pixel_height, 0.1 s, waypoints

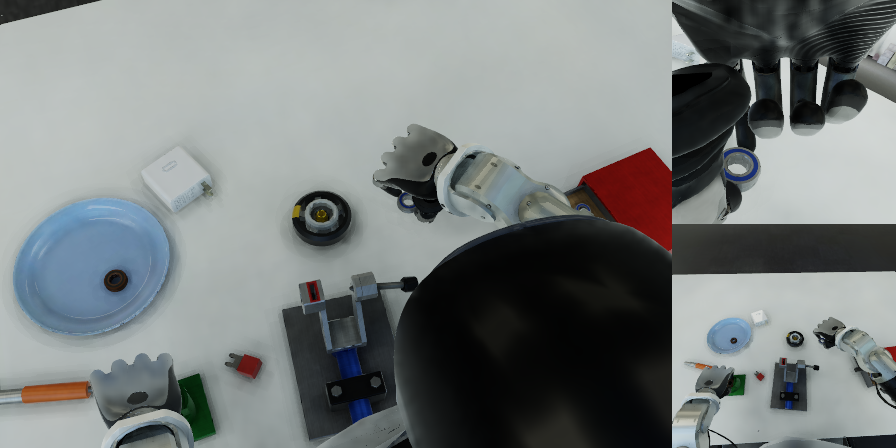R 83 655 412, 5 100 6, 69 1 -72, 25, tips -5 -72 135, -6 -110 134, 5 -76 88, 19 -80 85, 30 -85 75. L -166 672 185, 1 100 0, -36 0 93, 23, tips -2 78 134, -4 114 134, 7 79 84, 22 81 85, 36 82 77. Camera 714, 0 86 50, 100 0 0

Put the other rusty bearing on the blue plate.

R339201056500465500475t500501500i500499500l500500500 L166407042499499501477r500500500
